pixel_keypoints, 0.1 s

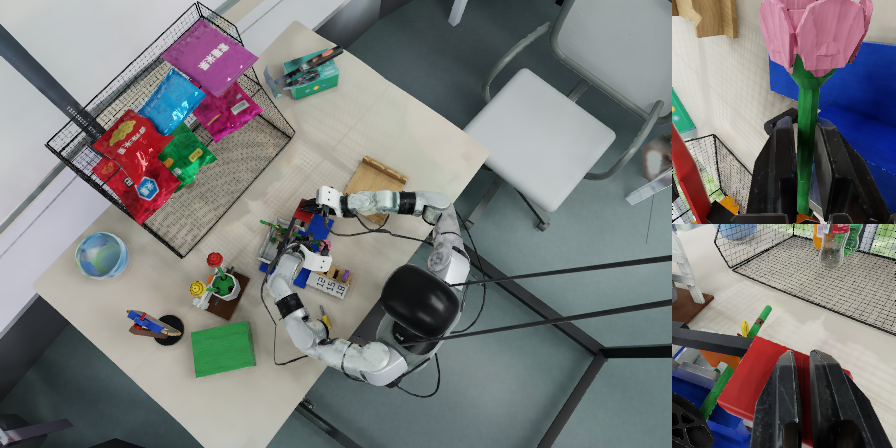R -86 -45 1264, -95 4 31, 5 -96 28, 8. L -75 44 1301, 25 -40 88, -28 84 46, 9. Camera 1331, 0 -28 -96

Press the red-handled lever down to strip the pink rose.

R511477514470486515470476513 L461553501473528499475519502
